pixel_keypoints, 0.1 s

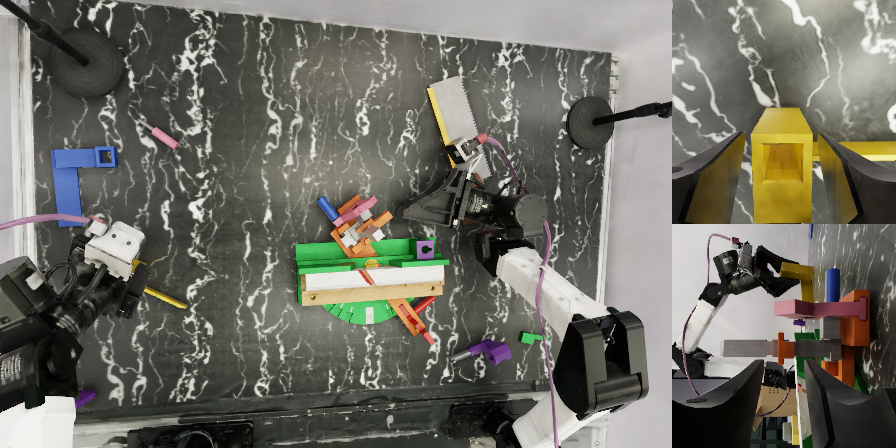R 125 -26 671, -96 -22 -18, -17 -7 98, 32. L -345 74 624, 9 -48 87, 86 48 18, 55. Camera 723, 18 6 -98

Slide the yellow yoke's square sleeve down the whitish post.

R632500499577479496566477504 L243638506315580507268547505
